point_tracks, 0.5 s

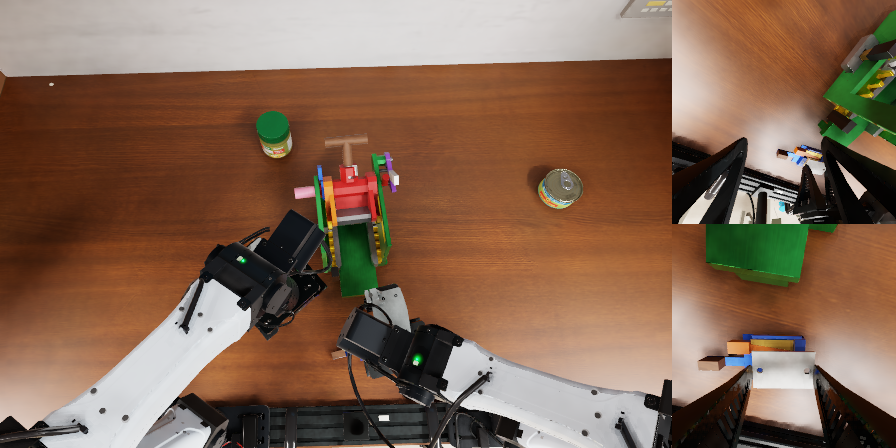R 88 204 721, -7 13 99, 97 -23 10, 61. L -74 125 683, 9 27 96, 75 -65 11, 73. Camera 785, -1 -36 -93
0: (402.5, 353.3, 0.603)
1: (364.3, 346.7, 0.717)
2: (408.7, 334.7, 0.725)
10: (274.0, 291.6, 0.568)
11: (312.5, 281.1, 0.688)
12: (269.7, 318.7, 0.678)

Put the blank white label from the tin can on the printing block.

0: (401.6, 353.9, 0.605)
1: (364.6, 345.6, 0.720)
2: (406.3, 334.3, 0.728)
10: (274.0, 291.6, 0.567)
11: (312.6, 281.0, 0.688)
12: (269.6, 318.8, 0.677)
